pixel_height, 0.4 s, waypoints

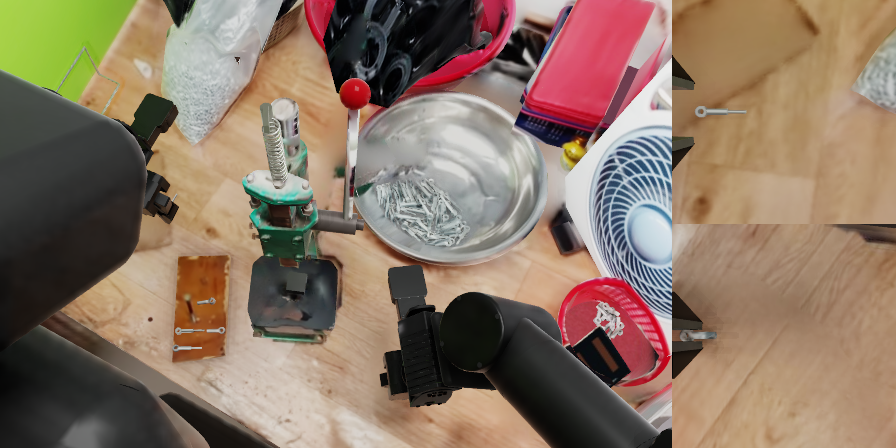R 104 907 175, 1 100 0, 99 -1 12, 9. L -290 908 461, 5 99 14, 92 0 -38, 36. Camera 947, 0 90 43, 100 0 0

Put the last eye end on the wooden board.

R332414046503453500491 L155212037498501500501
